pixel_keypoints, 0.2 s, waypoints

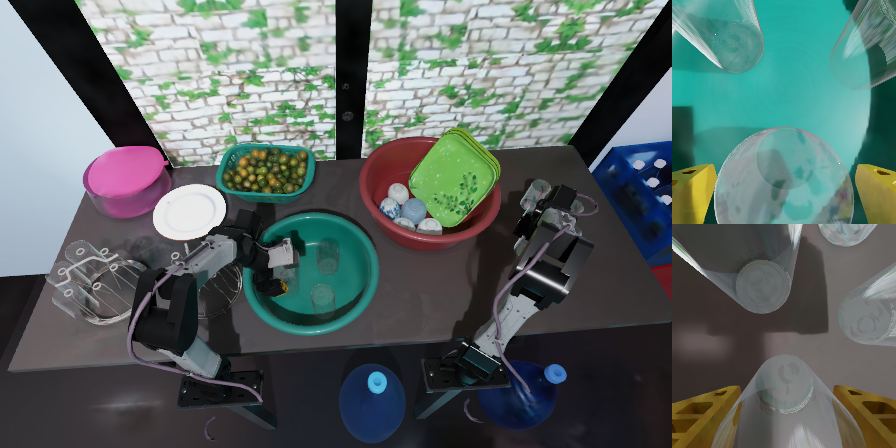R 585 37 1077, 30 21 93, 82 44 -36, 53. L -145 139 1011, 55 43 71, 9 82 -57, 83. Camera 995, -3 -57 -82

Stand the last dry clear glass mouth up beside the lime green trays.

R706506498679505504714529493 L418551499449588512448559488
